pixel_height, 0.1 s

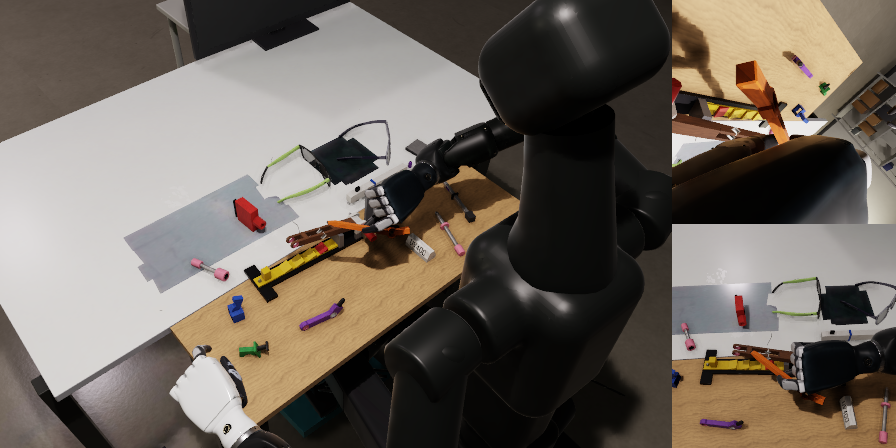R 53 909 817, -66 68 -32, -11 -50 -86, 8, tips -30 92 168, -32 128 174, -33 99 117, -52 101 114, -69 103 109. L -190 890 534, -13 49 86, -73 -64 25, 20, tips -7 90 172, -7 133 184, 6 98 122, 25 101 123, 44 103 122. Camera 1054, 0 74 68, 100 0 0

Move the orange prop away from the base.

R367242123512490498492t500500500 L216354164500500500505t500501500i500499500
